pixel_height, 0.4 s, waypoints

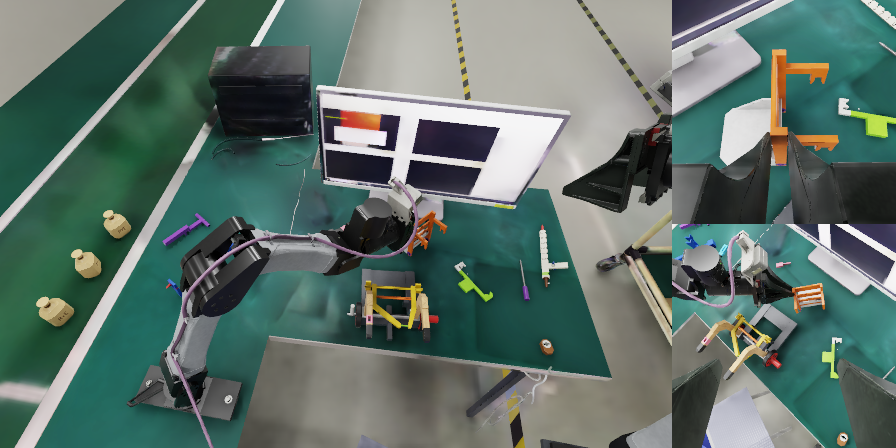R 364 393 383, -61 43 66, 79 23 57, 87. L 179 719 535, 75 27 60, 64 -8 -76, 12. Camera 869, 0 79 61, 100 0 0

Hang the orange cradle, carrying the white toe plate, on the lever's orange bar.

R587179476500500500500 L380240185506556508488
